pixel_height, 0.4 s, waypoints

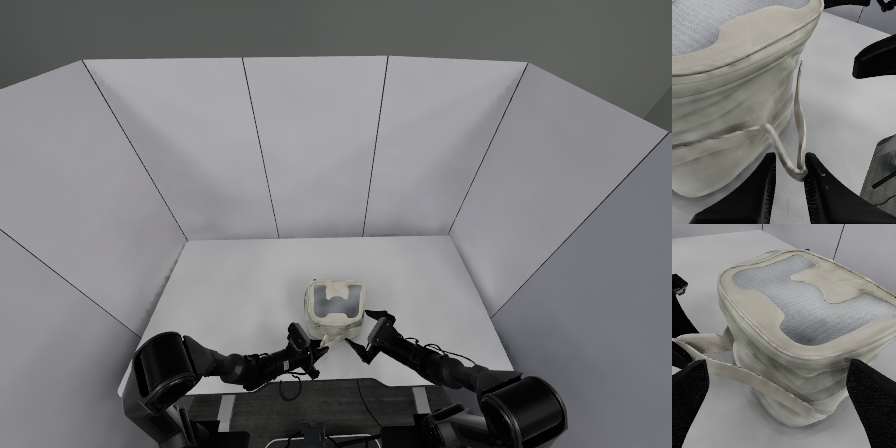R 78 762 329, -72 37 59, 60 -10 80, 94. L -30 819 293, 75 49 45, 58 -15 -80, 19. Camera 904, 1 71 70, 100 -1 0

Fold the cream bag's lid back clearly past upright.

R358322165505498500501 L320344085498493499487
